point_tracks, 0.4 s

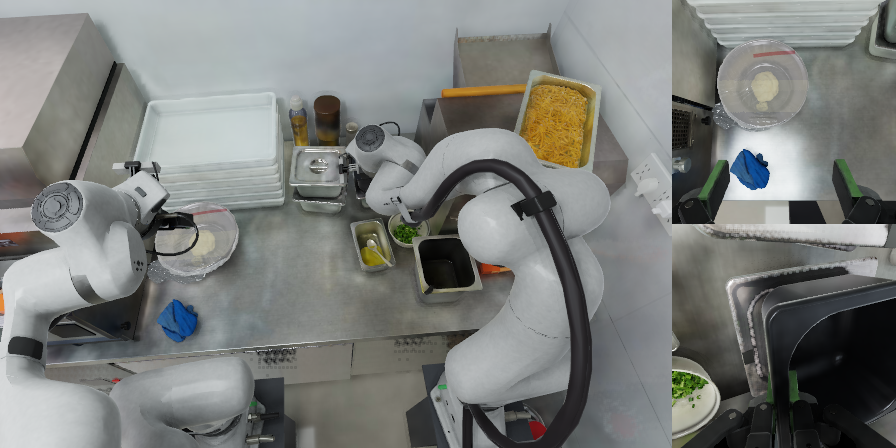R 143 -143 1187, 19 16 97, -8 -98 18, 12. L -376 3 836, -3 8 100, 100 -8 3, 91. Camera 1099, -2 -53 -85
0: (378.2, 167.2, 1.071)
1: (381.9, 183.6, 1.185)
2: (380.9, 173.9, 1.190)
10: (140.1, 221.1, 0.716)
11: (191.8, 223.6, 0.838)
12: (141.3, 227.5, 0.834)

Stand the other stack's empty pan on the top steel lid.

0: (379.1, 160.1, 1.044)
1: (382.6, 175.8, 1.159)
2: (381.9, 169.4, 1.162)
